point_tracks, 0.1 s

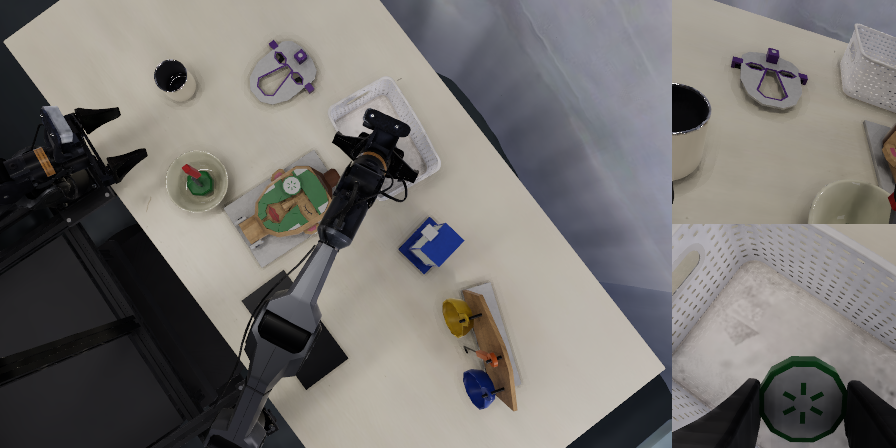R 87 -150 1063, 22 -40 89, 90 44 -2, 37. L -383 -165 1014, 81 -45 38, 58 75 -33, 100. Camera 1175, 0 -4 -100
0: (371.6, 164.9, 0.956)
1: (368.2, 139.3, 1.064)
2: (395.0, 152.4, 1.063)
10: (60.3, 160.5, 0.969)
11: (140.8, 156.7, 0.994)
12: (111.3, 111.1, 1.034)

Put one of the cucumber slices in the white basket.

0: (371.7, 163.8, 0.951)
1: (371.3, 138.4, 1.057)
2: (393.3, 149.2, 1.056)
10: (60.3, 160.5, 0.968)
11: (140.8, 156.6, 0.994)
12: (111.3, 111.1, 1.034)
